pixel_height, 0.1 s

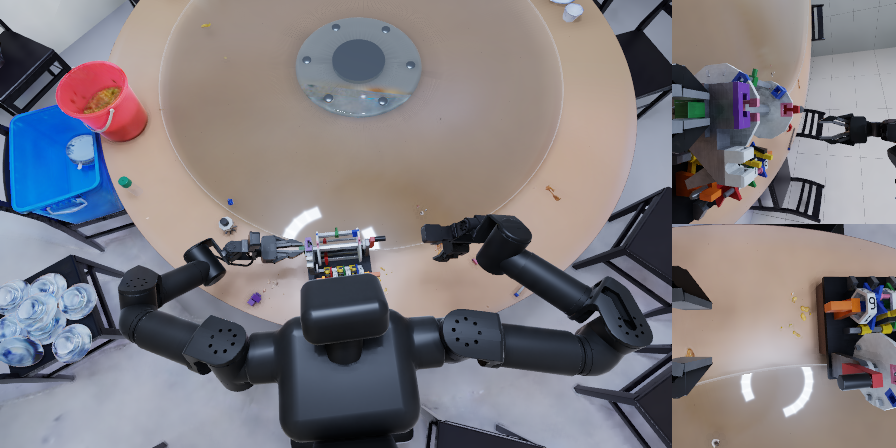R 296 1039 276, -27 96 -3, -5 2 100, 42. L -143 1100 299, 96 25 10, 10 1 -99, 17. Camera 1258, -2 94 33, 100 2 0

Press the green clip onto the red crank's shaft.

R444246219495518502497 L298249161499500500518
